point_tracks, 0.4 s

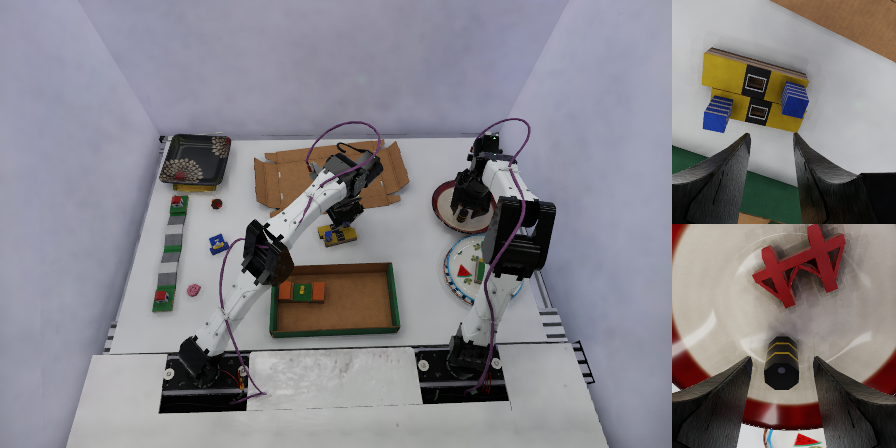R 370 -36 1071, 8 26 96, 96 24 -15, 47. L 19 -7 1024, -15 25 96, 84 -47 26, 34. Camera 953, 1 -51 -86
0: (475.4, 198.0, 0.955)
1: (452.1, 208.8, 1.076)
2: (475.7, 214.2, 1.066)
10: (351.1, 209.0, 0.909)
11: (350.9, 217.1, 1.031)
12: (334.7, 226.2, 1.017)

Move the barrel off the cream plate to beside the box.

0: (475.3, 198.0, 0.955)
1: (459.4, 210.4, 1.073)
2: (468.2, 212.4, 1.069)
10: (350.4, 210.6, 0.893)
11: (343.6, 218.6, 1.012)
12: (335.6, 222.9, 1.004)
